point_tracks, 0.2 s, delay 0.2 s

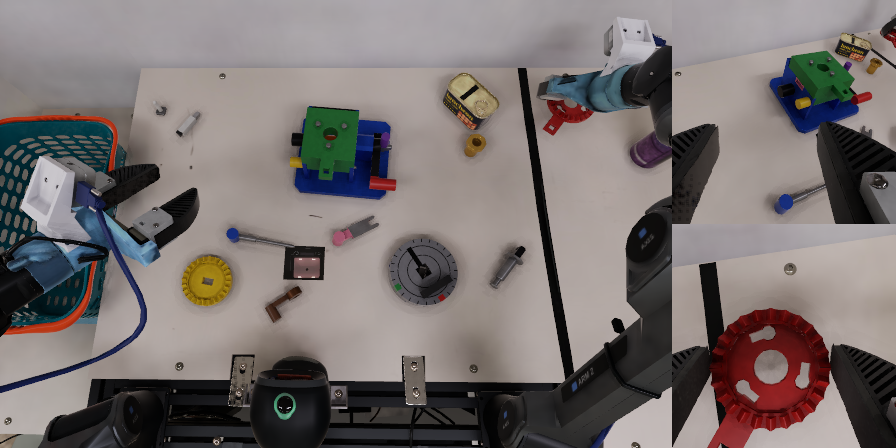R 429 -227 710, 10 -23 97, 99 15 -6, 83. L -222 -51 530, 57 -54 62, 82 46 -35, 66. Camera 685, -1 -29 -96
0: (614.4, 90.6, 0.594)
1: (546.0, 93.6, 0.713)
2: (605.0, 100.9, 0.706)
10: (83.8, 236.9, 0.456)
11: (192.3, 200.4, 0.515)
12: (148.7, 172.9, 0.545)

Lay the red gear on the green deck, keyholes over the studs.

0: (612.3, 106.1, 0.559)
1: (541.8, 113.9, 0.675)
2: (577.5, 108.3, 0.677)
10: (83.9, 236.8, 0.456)
11: (192.5, 200.5, 0.515)
12: (148.6, 172.7, 0.545)
